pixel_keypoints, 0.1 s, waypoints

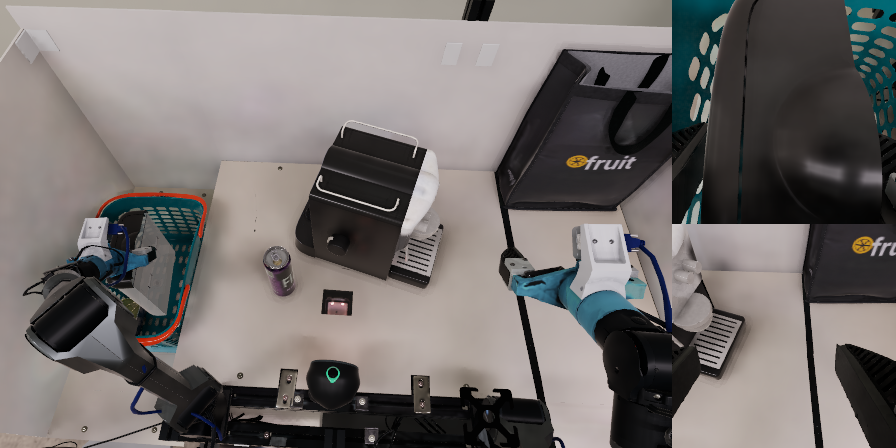R 330 51 644, 6 -36 93, 100 1 -6, 93. L -491 68 980, -2 -17 98, 100 -3 2, 79. Camera 1072, 1 -51 -86

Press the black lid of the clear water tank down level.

R749609500674548500748549500 L266563499312542499273543499
